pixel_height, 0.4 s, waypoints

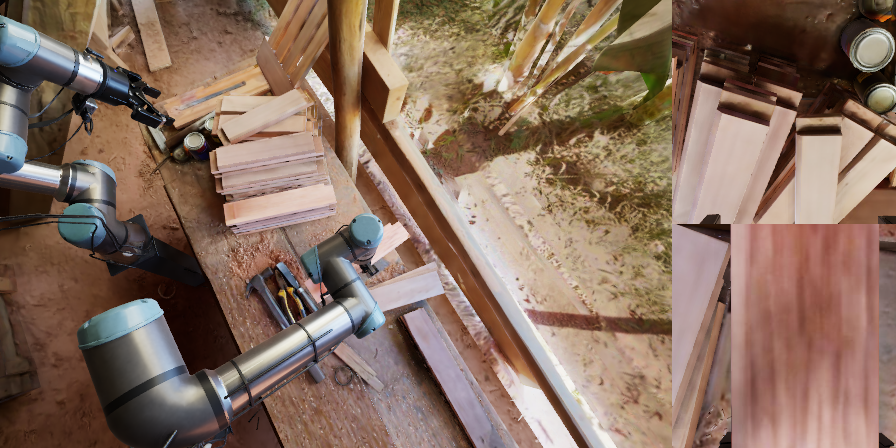R 61 997 208, -1 100 -1, -58 0 82, 72. L -425 698 528, 40 89 24, -50 0 87, 88. Camera 1100, 0 95 31, 100 0 0

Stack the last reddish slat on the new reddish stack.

R301239162500536500460 L166109402
